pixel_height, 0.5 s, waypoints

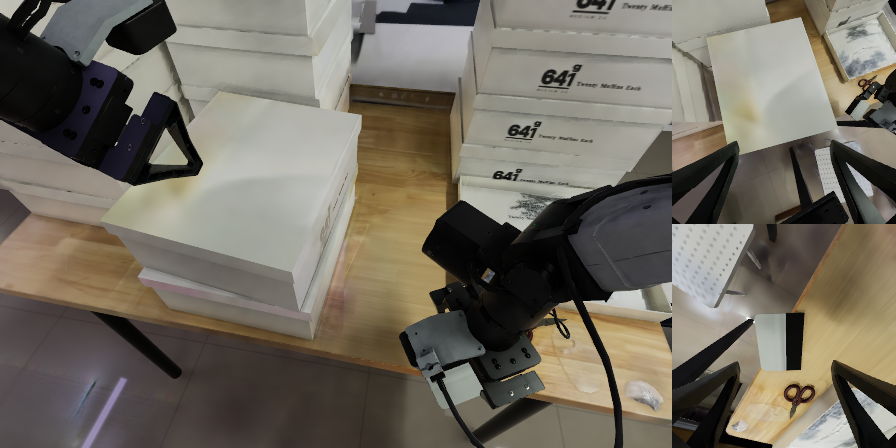R 160 481 172, -6 100 1, -32 -2 95, 98. L -178 203 268, 27 85 45, 85 0 -52, 98. Camera 553, -2 77 64, 100 3 0

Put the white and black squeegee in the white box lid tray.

R460374006499500493500 L150144350500500500501
